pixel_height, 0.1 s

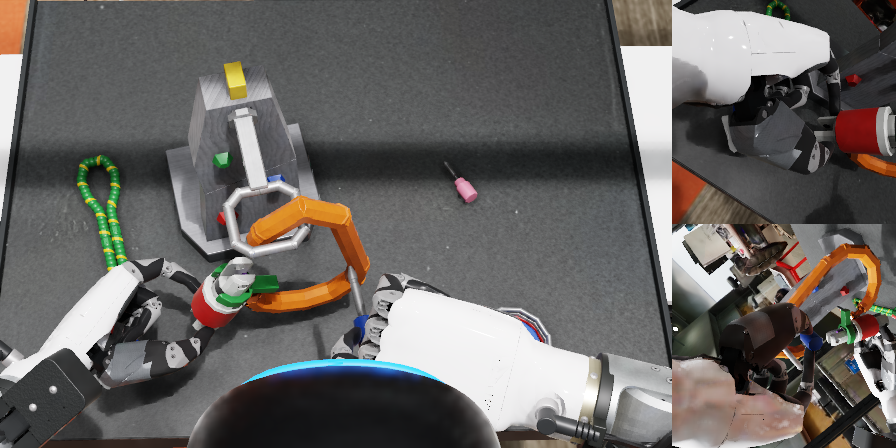R 42 656 216, -45 70 55, -89 -43 -19, 13, tips 5 86 180, -5 117 177, -14 82 116, -32 84 115, -51 89 116. L -89 767 267, 92 34 19, 22 -5 -98, 29, tips -3 -80 182, -12 -125 180, -21 -81 116, -38 -83 114, -56 -87 113. Camera 861, 3 91 42, 100 -3 0

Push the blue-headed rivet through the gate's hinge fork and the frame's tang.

R359343203499497501487t500499500i500500500m500500500 L203311096501499501471t500501500i500500500
